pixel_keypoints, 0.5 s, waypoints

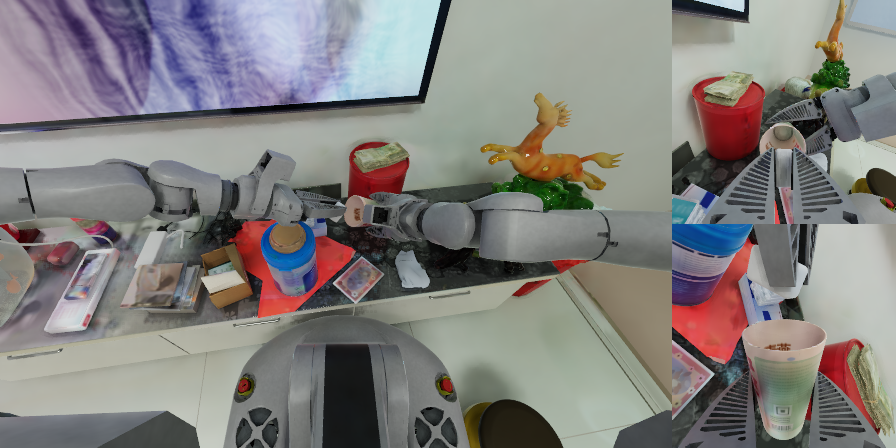R 97 -28 725, -30 -10 95, 12 -99 -7, 79. L 3 -40 639, 80 5 60, 48 55 -68, 21. Base. Head 0 51. Camera 705, 0 -63 -78

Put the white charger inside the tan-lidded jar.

R559489500535500498537468502 L473472548517482555512476532 B500500500 E500499
